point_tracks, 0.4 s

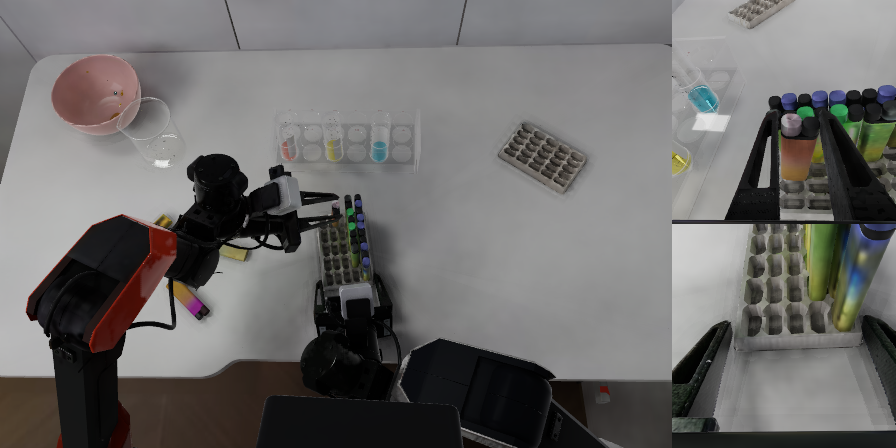R 19 92 891, -10 -70 70, 99 -11 2, 78. L -5 -22 851, 97 -11 24, 16 96 -23, 22. Camera 868, -4 -40 -92
0: (358.5, 352.5, 0.807)
1: (316.7, 288.3, 0.890)
2: (380.6, 280.9, 0.892)
10: (249.4, 217.3, 0.823)
11: (334.7, 222.6, 0.846)
12: (330.0, 195.0, 0.856)

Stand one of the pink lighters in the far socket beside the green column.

0: (358.7, 352.6, 0.806)
1: (320.6, 287.9, 0.890)
2: (376.9, 281.3, 0.892)
10: (252.9, 216.8, 0.826)
11: (336.2, 215.7, 0.855)
12: (334.0, 202.6, 0.859)
